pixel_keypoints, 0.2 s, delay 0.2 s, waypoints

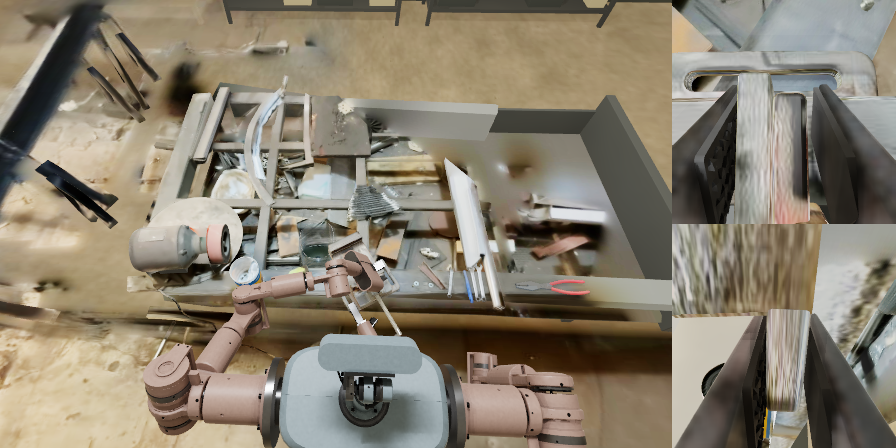R 61 312 1354, -44 -75 49, 10 51 86, 13. L 168 193 1356, 53 21 82, 45 75 -49, 27. Camera 1318, -1 -54 -84

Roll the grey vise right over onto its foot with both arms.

R532666500517622504516624496 L531570502547579507543573497
